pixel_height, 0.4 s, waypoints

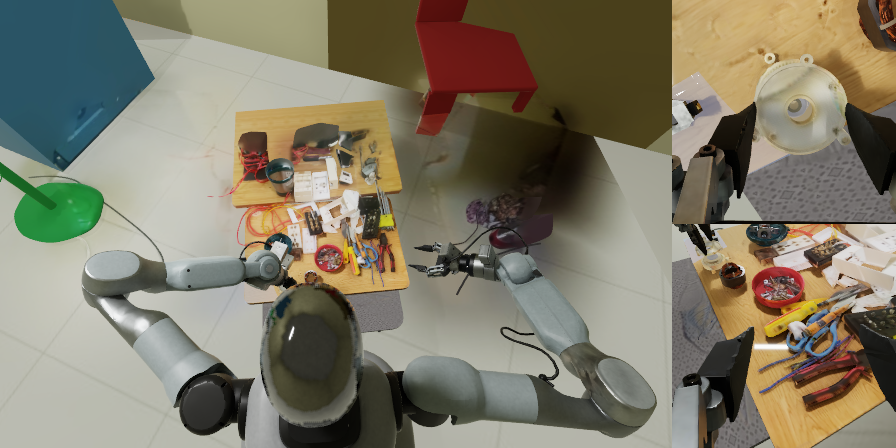R 257 1026 424, -82 47 33, 37 1 93, 62. L -171 1192 389, 7 99 15, 92 -1 -40, 53. Camera 1247, 1 88 47, 100 -1 0

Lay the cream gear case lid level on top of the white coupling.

R414257221500500500501 L285283051500500501496
